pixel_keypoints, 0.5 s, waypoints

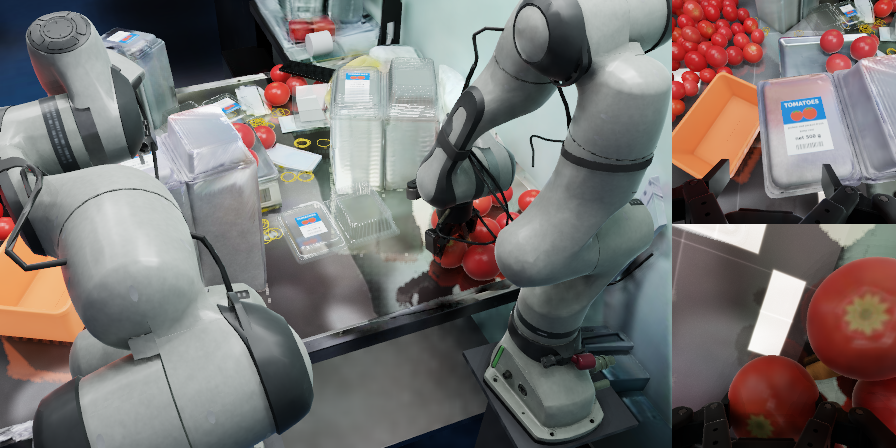R 252 67 1380, 3 78 63, 79 -40 46, 65. L -366 -99 1020, -15 33 93, 96 -20 22, 88. Camera 1007, 0 -74 -68

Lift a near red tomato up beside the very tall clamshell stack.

R618446468606520476620507463 L265360500315403501244420499
